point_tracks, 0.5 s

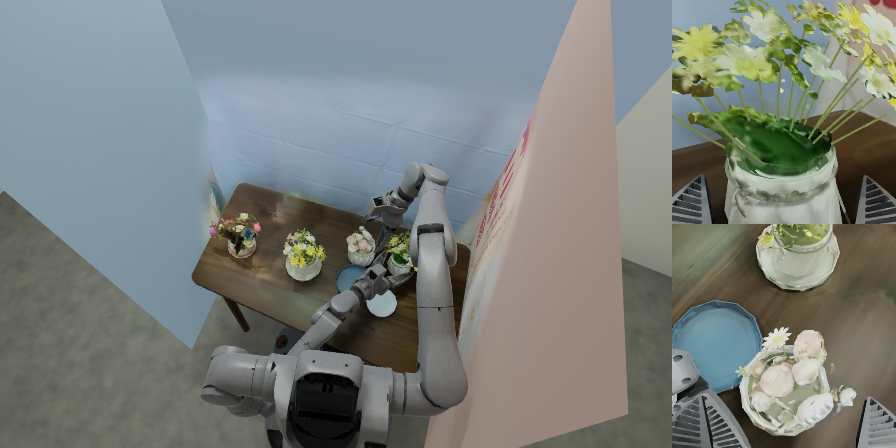R 126 41 1425, -38 57 73, -29 -82 49, 119. L 237 146 1483, 69 -39 62, 68 63 -36, 114. Camera 1384, 2 -52 -85
0: (386.8, 216.1, 1.337)
1: (377.4, 252.0, 1.391)
2: (364.8, 219.8, 1.459)
10: (379.3, 278.0, 1.409)
11: (412.5, 275.1, 1.459)
12: (386.1, 251.3, 1.508)

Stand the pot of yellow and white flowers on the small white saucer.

0: (386.8, 216.1, 1.337)
1: (377.5, 251.9, 1.391)
2: (364.8, 219.8, 1.459)
10: (379.6, 277.7, 1.409)
11: (410.8, 273.0, 1.462)
12: (388.2, 252.6, 1.503)
